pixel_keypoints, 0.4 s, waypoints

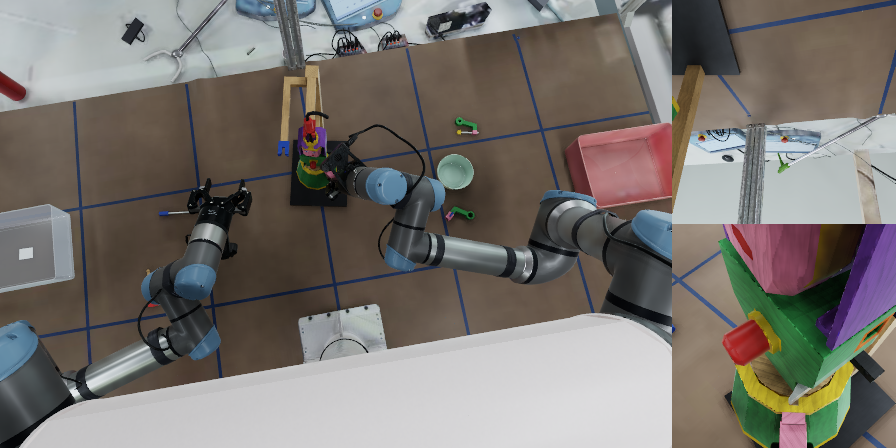R -6 -128 1140, -38 -16 91, 65 -74 14, 17. L -278 -107 1041, 4 -76 65, -100 -4 2, 82. Camera 1347, -1 -18 -98

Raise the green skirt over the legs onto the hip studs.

R513442499493439501499431499 L380490500372436500409439500
